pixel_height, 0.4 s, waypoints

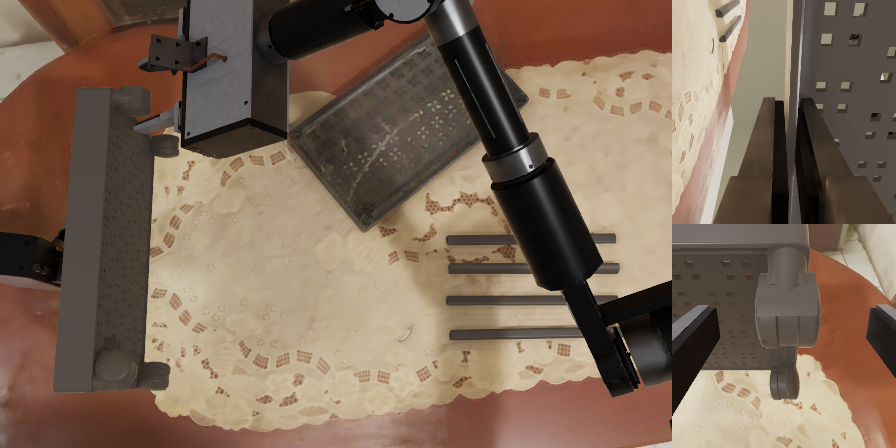R -169 604 255, -76 64 -1, -1 1 100, 56. L -220 761 103, 99 -1 -11, -1 -100 0, 3. Camera 872, 1 98 21, 100 -1 0

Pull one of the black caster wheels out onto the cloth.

R142099258500500500492 L132276112500500499497
